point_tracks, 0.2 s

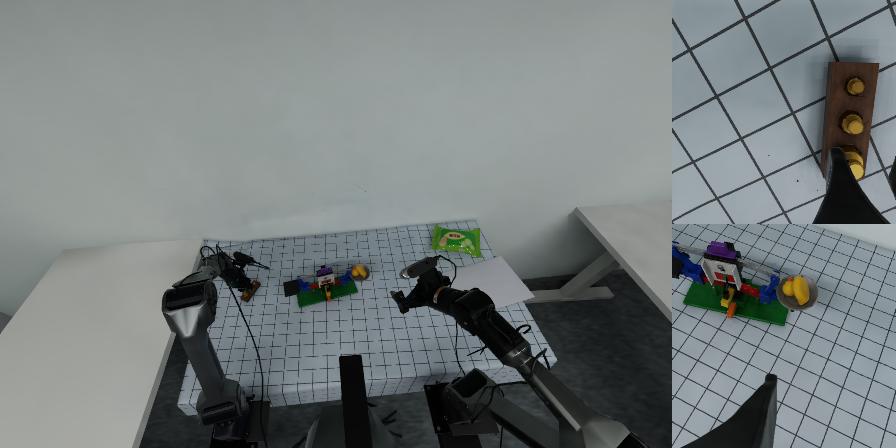R 197 169 722, -28 4 96, 89 -36 28, 91. L -348 239 1025, 11 54 83, 90 30 -32, 29. Camera 984, -3 -66 -75
0: (438.4, 297.2, 0.607)
1: (392.3, 296.2, 0.707)
2: (426.0, 278.4, 0.737)
10: (231.0, 274.5, 0.925)
11: (249.8, 289.1, 1.018)
12: (239.7, 284.3, 1.033)

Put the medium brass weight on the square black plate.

0: (438.5, 297.1, 0.607)
1: (392.3, 296.1, 0.707)
2: (426.2, 278.4, 0.738)
10: (233.2, 275.9, 0.938)
11: (251.6, 289.9, 1.031)
12: (241.8, 285.2, 1.046)
